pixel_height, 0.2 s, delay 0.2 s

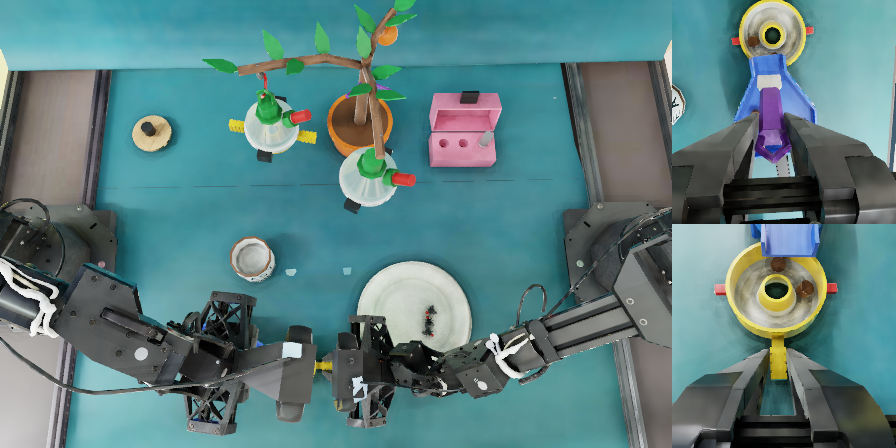R -10 774 -18, -73 69 3, 2 -3 100, 12. L -115 642 -8, 17 99 -3, -11 -1 -99, 17. Camera 796, 0 97 26, 100 0 0

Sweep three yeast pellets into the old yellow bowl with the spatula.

R329366021500500500488 L199340155500533499483
